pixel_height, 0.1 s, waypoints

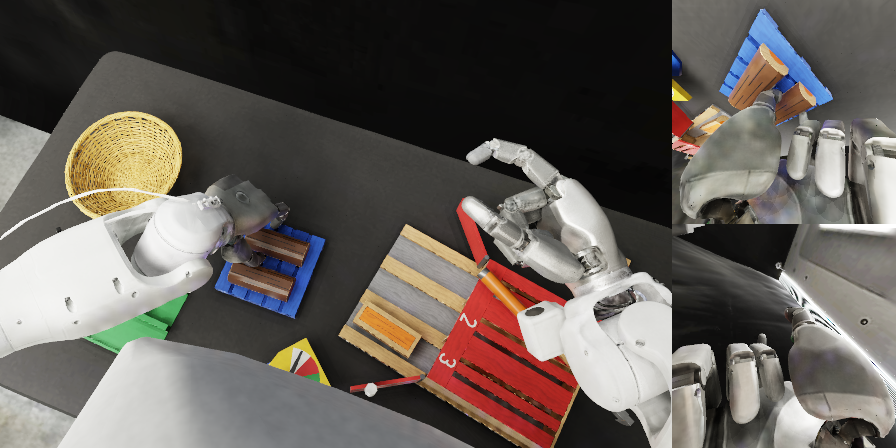R 132 484 225, -95 -17 26, -19 -32 -93, 50, tips -49 -67 197, -47 -128 196, -21 -78 98, -2 -81 93, 17 -87 81. L -112 812 288, 1 100 -3, 34 2 94, 46, tips -49 72 198, -47 126 196, -19 78 100, 0 81 94, 19 84 83. Camera 842, 0 93 36, 100 0 0

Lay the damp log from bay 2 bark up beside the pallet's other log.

R474186358500500500503t500499500i500501500 L262234055501500500502t500501500i500499500
